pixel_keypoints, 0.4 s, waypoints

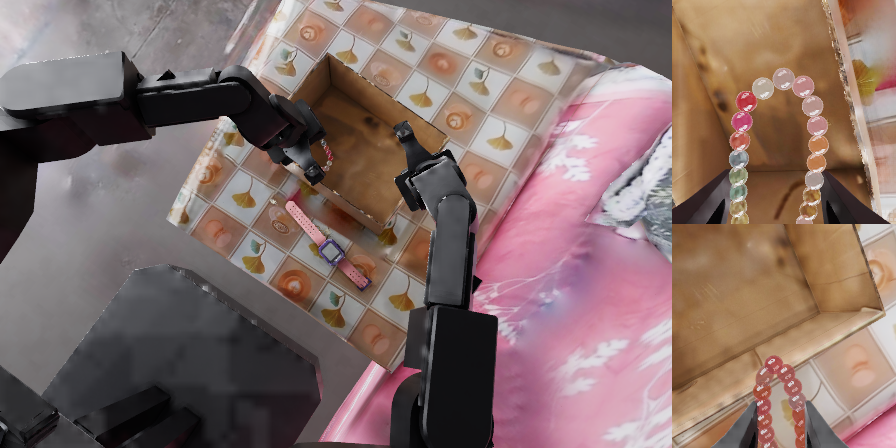R 161 -89 806, 7 -20 98, 86 -48 -16, 24. L -49 -153 821, 35 3 94, -78 56 28, 49. Camera 947, -1 -19 -98

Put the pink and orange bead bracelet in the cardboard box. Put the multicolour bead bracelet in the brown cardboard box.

R565395536555392529573381528 L457329529478361522500333519
